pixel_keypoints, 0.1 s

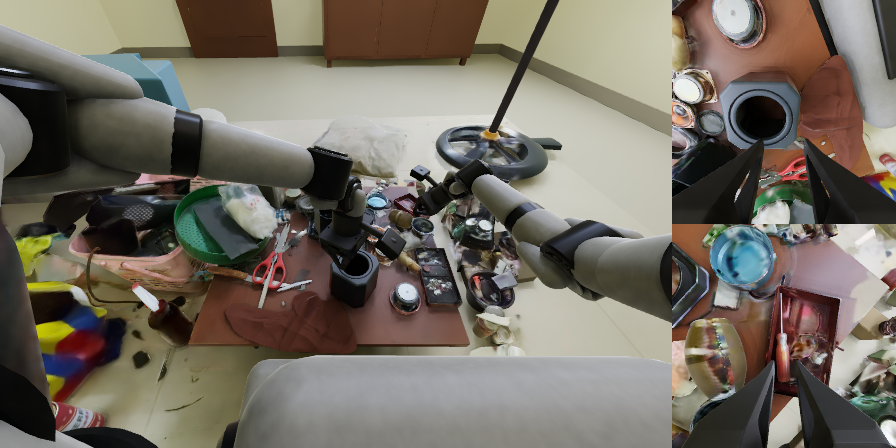R 262 -46 809, -35 34 87, 74 -47 48, 22. L 22 72 538, 1 75 66, -52 57 -63, 41. Base. Camera 578, 1 -70 -72

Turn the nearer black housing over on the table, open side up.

R609453500579482503585475497 L513491496502573494518541501 B500500500
